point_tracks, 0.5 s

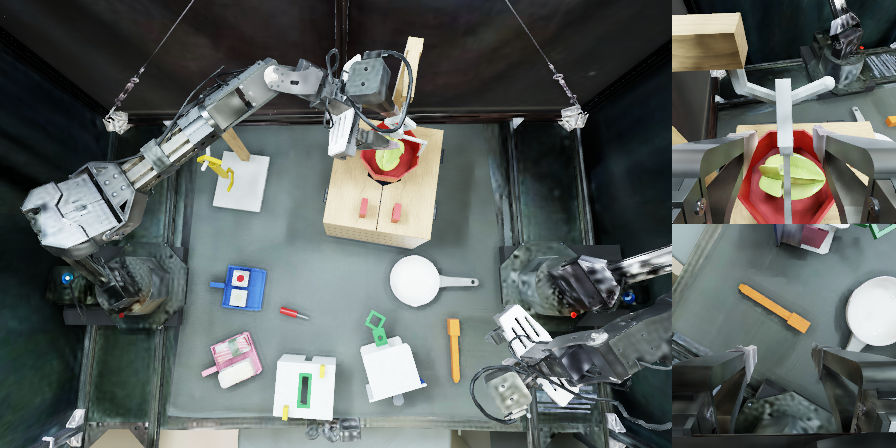R 292 226 635, -20 31 93, -53 -83 16, 42. L 96 -154 586, 86 22 47, -18 97 -13, 41. Camera 881, -2 -17 -98
0: (550.3, 352.0, 0.524)
1: (509.5, 365.7, 0.630)
2: (488.7, 334.9, 0.640)
10: (331.6, 103.1, 0.530)
11: (391.4, 148.2, 0.582)
12: (397.1, 113.5, 0.590)

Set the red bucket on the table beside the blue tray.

0: (550.2, 351.9, 0.524)
1: (509.4, 365.4, 0.631)
2: (488.7, 334.8, 0.641)
10: (332.0, 101.9, 0.528)
11: (392.3, 146.7, 0.579)
12: (397.9, 112.4, 0.588)
